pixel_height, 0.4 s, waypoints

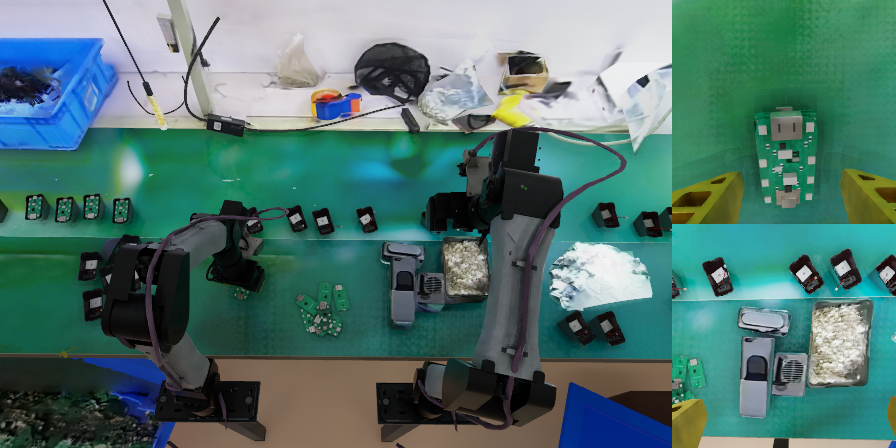R 241 606 407, -2 89 46, 100 2 1, 94. L -216 891 400, 6 100 -3, 96 -6 -27, 52. Camera 918, 1 84 54, 100 -1 0

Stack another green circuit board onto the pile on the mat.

R464218312 L310284073504456507501
